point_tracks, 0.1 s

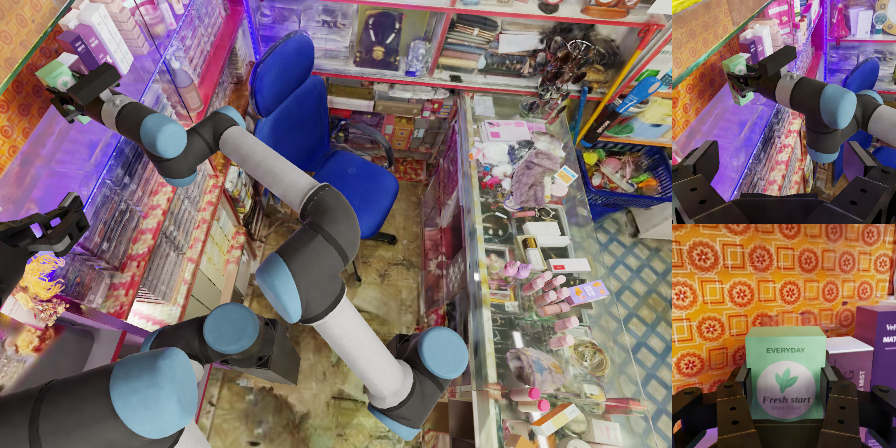R -572 -296 731, -86 -45 22, 50 -76 41, 42. L -377 -26 430, -20 -58 79, 98 -8 19, 85. Camera 1122, 2 -46 -89
0: (106.0, 105.7, 0.704)
1: (53.0, 93.1, 0.718)
2: (77.3, 75.7, 0.744)
10: (-27.7, 269.0, 0.336)
11: (80.1, 200.1, 0.440)
12: (-16.6, 205.5, 0.420)

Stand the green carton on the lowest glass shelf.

0: (106.9, 107.2, 0.708)
1: (57.3, 92.3, 0.725)
2: (75.2, 79.3, 0.744)
10: (-28.0, 269.0, 0.335)
11: (80.0, 200.0, 0.440)
12: (-16.8, 205.5, 0.420)
